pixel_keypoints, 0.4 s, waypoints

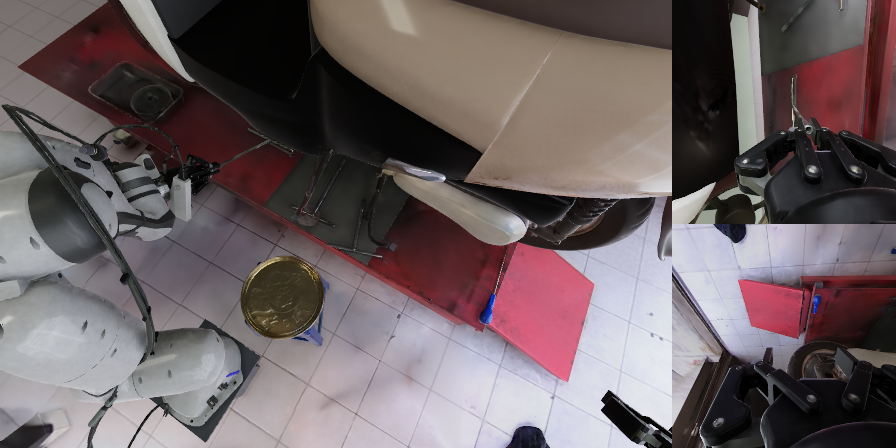R 467 296 489, 25 -3 97, -85 -49 20, 89. L -371 -171 966, 58 -41 70, -28 71 64, 16. Camera 1296, 0 -39 -92

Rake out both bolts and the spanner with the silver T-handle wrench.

L316454407358444421358436433
